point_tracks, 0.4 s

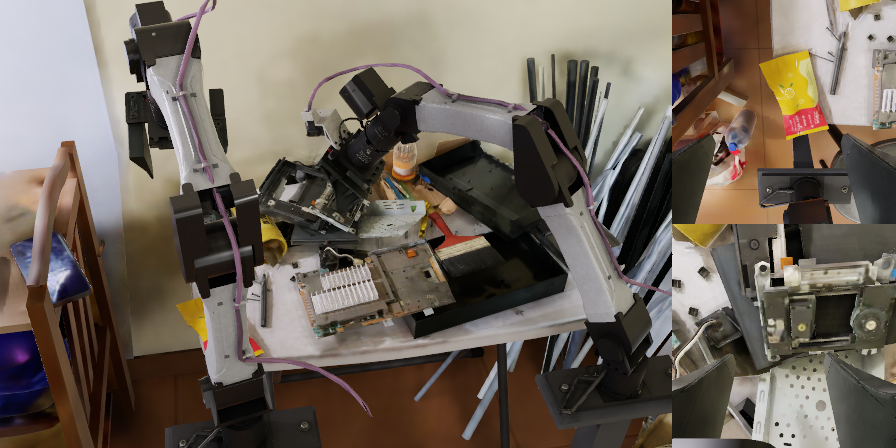R 19 -52 1379, -56 49 67, 36 -59 72, 63. L -228 -88 1123, -9 37 93, 99 -9 13, 87. Camera 967, 0 -77 -64
0: (386.1, 159.5, 1.298)
1: (338.2, 208.5, 1.349)
2: (354.4, 183.0, 1.409)
10: (173.3, 125.2, 1.012)
11: (218.5, 162.1, 1.130)
12: (145.2, 167.6, 1.116)

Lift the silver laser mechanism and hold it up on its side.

0: (378.0, 174.7, 1.335)
1: (331.2, 223.0, 1.380)
2: (345.5, 198.8, 1.442)
